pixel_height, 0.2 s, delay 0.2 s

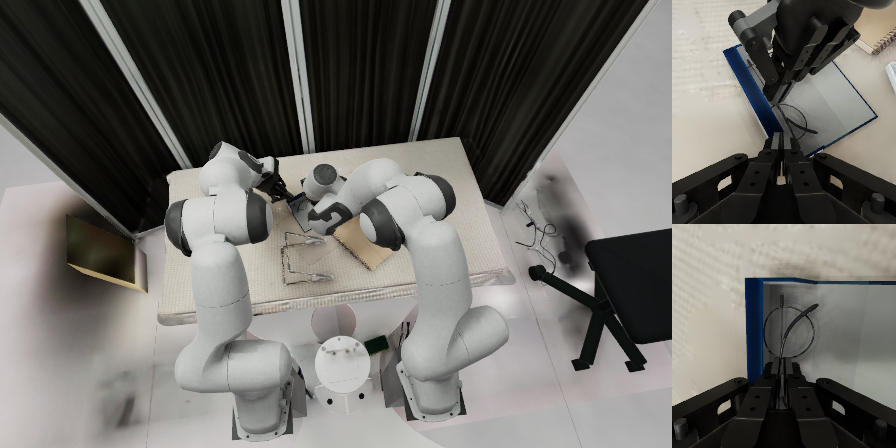R -124 1215 779, -23 91 34, 50 41 -76, 3. L -198 1193 773, 59 81 1, 5 -3 -100, 2. Camera 1255, -2 88 48, 100 2 0

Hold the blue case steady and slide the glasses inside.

R309198039500500500513 L289196060500500500499
